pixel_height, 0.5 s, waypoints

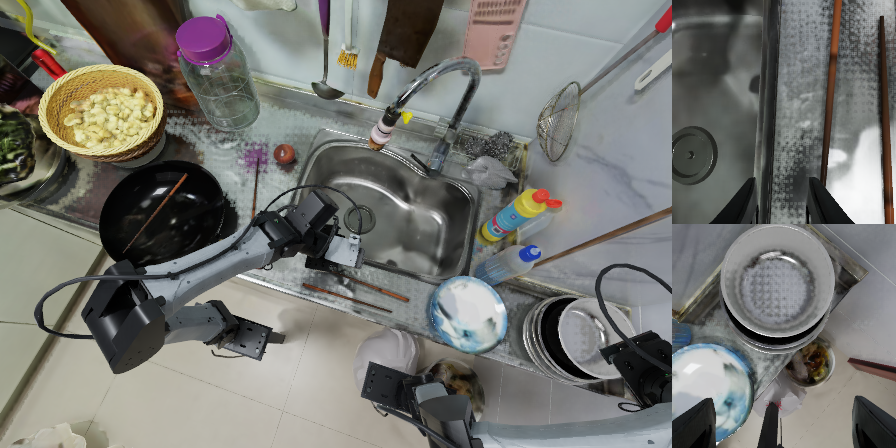R 437 500 -35, 42 89 17, 41 -2 -91, 68. L 18 718 198, 58 81 -3, -24 13 -96, 26. Camera 819, 0 93 36, 100 0 0

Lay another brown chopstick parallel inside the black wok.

R637372319500500500501 L364274070499514499501
